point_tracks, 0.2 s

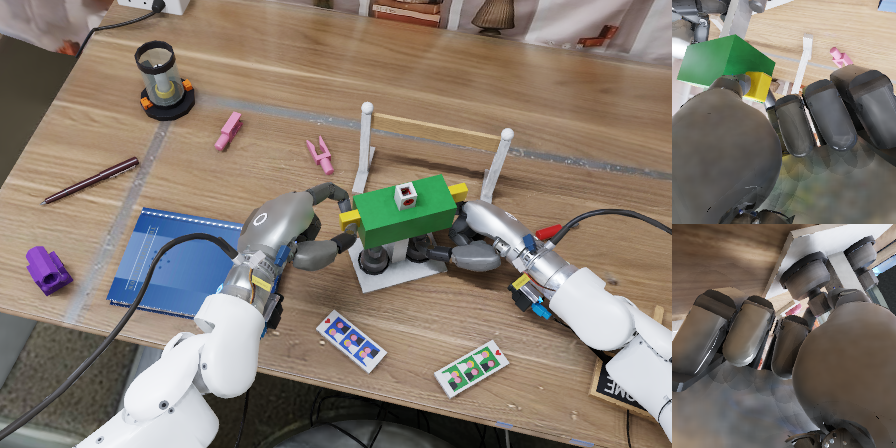R 124 19 990, -85 24 47, -5 85 -52, 18, tips -41 -151 233, -39 -176 232, -11 -138 135, 9 -142 131, 21 -151 119. L 19 -6 887, 71 8 70, -36 -81 46, 14, tips -48 159 225, -48 181 225, -18 148 133, 0 151 127, 13 162 117. Camera 903, 0 -52 -86
0: (497.1, 216.9, 0.934)
1: (419.2, 225.7, 0.999)
2: (419.7, 247.6, 0.980)
3: (-0.041, -0.151, 0.233)
4: (-0.039, -0.176, 0.232)
5: (-0.011, -0.138, 0.135)
6: (0.009, -0.142, 0.131)
7: (0.021, -0.151, 0.119)
10: (281.0, 211.2, 0.803)
11: (345.4, 209.6, 0.895)
12: (354.7, 229.9, 0.879)
13: (-0.048, 0.159, 0.225)
14: (-0.048, 0.181, 0.225)
15: (-0.018, 0.148, 0.133)
16: (0.000, 0.151, 0.127)
17: (0.013, 0.162, 0.117)

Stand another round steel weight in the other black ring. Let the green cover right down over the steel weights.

0: (497.8, 217.5, 0.934)
1: (419.7, 222.0, 1.004)
2: (420.4, 252.6, 0.977)
3: (-0.044, -0.145, 0.235)
4: (-0.041, -0.180, 0.234)
10: (281.0, 211.2, 0.803)
11: (347.3, 213.6, 0.891)
12: (352.8, 225.7, 0.882)
14: (-0.048, 0.180, 0.225)
